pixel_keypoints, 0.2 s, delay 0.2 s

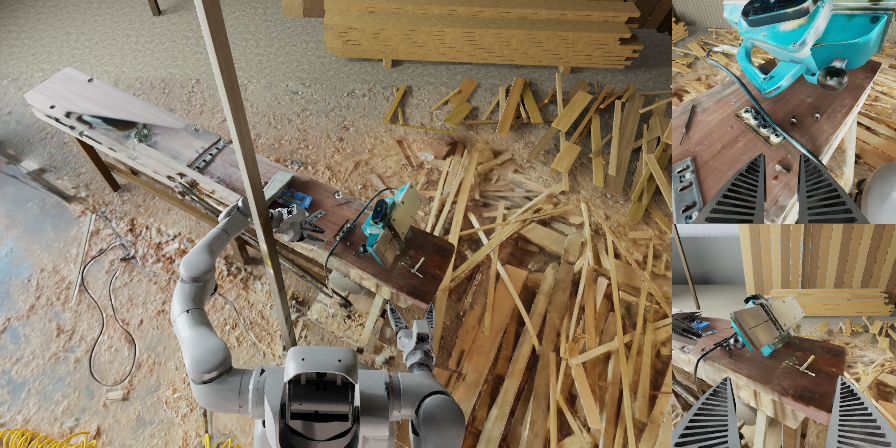R 234 257 1267, 3 -55 84, 100 5 -1, 119. L -54 48 1522, 74 28 62, 15 82 -55, 39. Camera 1346, 2 -55 -83

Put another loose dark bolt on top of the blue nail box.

L463510510489535508486511512
